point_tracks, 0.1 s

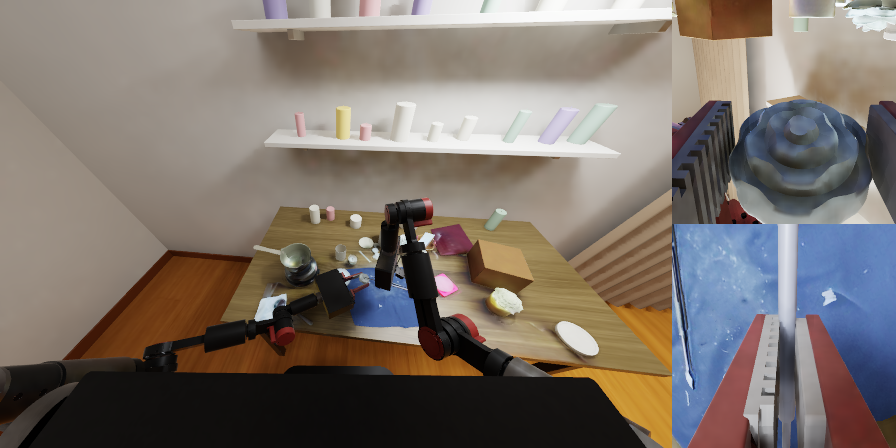R 172 197 634, 14 75 64, -39 64 -66, 4. L 95 202 678, 92 -27 30, -40 -62 67, 39. Base. Camera 704, -1 -73 -69
0: (388.2, 259.9, 0.557)
1: (387.7, 279.4, 0.642)
2: (386.2, 285.5, 0.626)
10: (331.6, 292.7, 0.642)
11: (358.4, 273.6, 0.697)
12: (366.5, 287.0, 0.658)
base: (0.000, 0.000, 0.000)

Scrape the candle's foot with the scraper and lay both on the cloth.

0: (387.3, 259.6, 0.558)
1: (386.9, 279.6, 0.641)
2: (385.6, 284.6, 0.628)
10: (331.6, 292.7, 0.642)
11: (361.0, 277.9, 0.684)
12: (363.7, 282.4, 0.671)
base: (0.000, 0.000, 0.001)
